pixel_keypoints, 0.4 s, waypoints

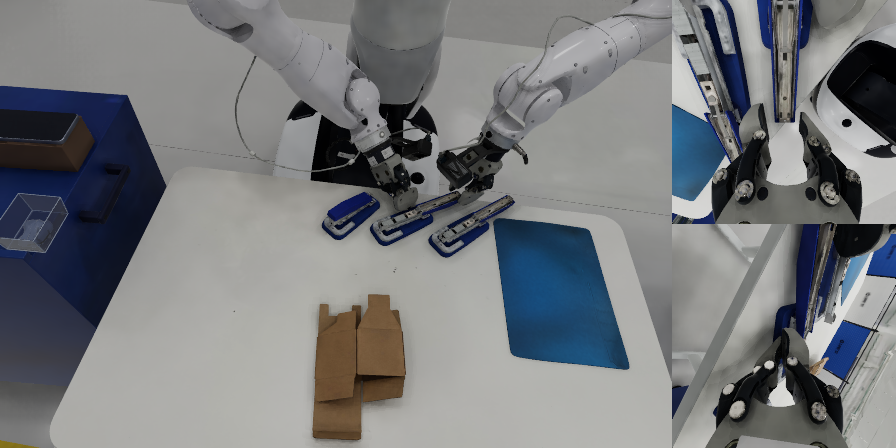R 152 -40 913, 47 86 17, 42 -6 -90, 0. L 268 -66 929, -33 68 66, -49 -72 50, 37. Camera 729, 3 -59 -81

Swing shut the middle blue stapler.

R543401509566476508571475509 L651395506612445508629475504
